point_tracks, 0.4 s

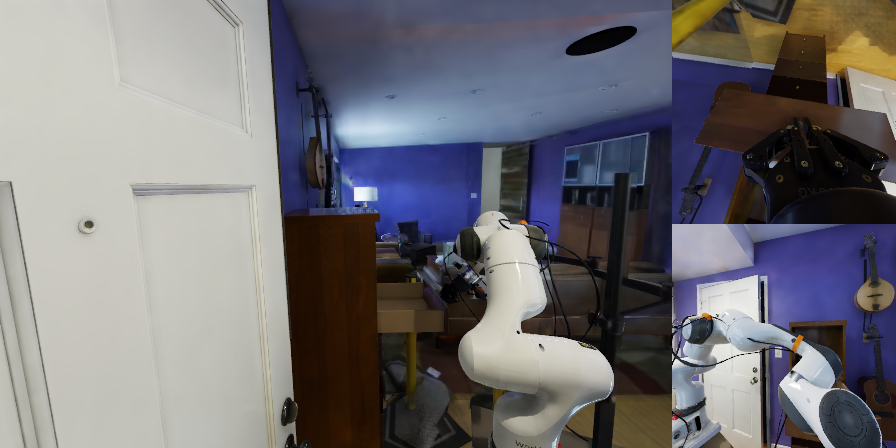R 484 369 1260, -64 72 27, -5 30 -95, 14. Camera 108, -4 -99 -14
0: (459.0, 286.0, 1.228)
1: (438.3, 300.8, 1.277)
2: (440.6, 305.1, 1.244)

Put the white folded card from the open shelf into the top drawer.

0: (460.5, 283.7, 1.225)
1: (438.6, 296.6, 1.291)
2: (443.5, 305.3, 1.224)
